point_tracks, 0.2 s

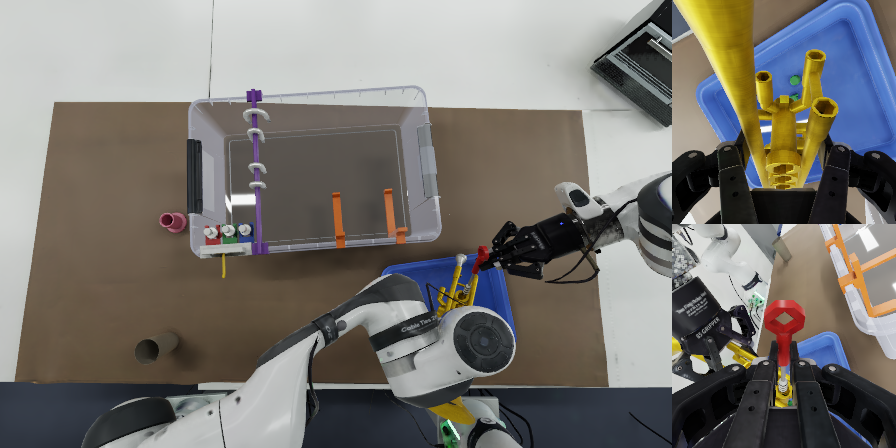R 302 79 640, -83 42 37, -7 -73 68, 12. L 257 237 695, 24 28 93, -90 -29 32, 57. Camera 891, 1 -13 -99
0: (548.0, 239.5, 0.596)
1: (487.6, 269.6, 0.629)
2: (481.4, 256.7, 0.651)
10: (459.2, 333.3, 0.584)
11: (434.9, 324.2, 0.708)
12: (470.4, 337.9, 0.683)

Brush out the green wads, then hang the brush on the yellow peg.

0: (547.9, 237.3, 0.596)
1: (486.5, 265.3, 0.632)
2: (482.5, 257.2, 0.646)
10: (459.1, 333.1, 0.584)
11: (444.0, 327.7, 0.701)
12: (460.7, 334.1, 0.690)
